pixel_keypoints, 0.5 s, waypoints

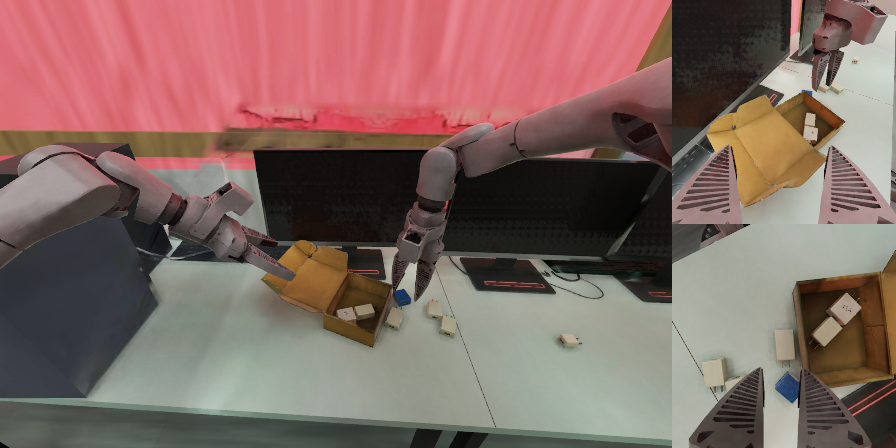R 182 171 698, -8 87 49, -84 -33 44, 48. L -128 81 633, 63 43 65, 46 48 -75, 119. Base. Camera 607, 1 -84 -54

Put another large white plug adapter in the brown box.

R628578474632644468600629463 L402522500 B500500499
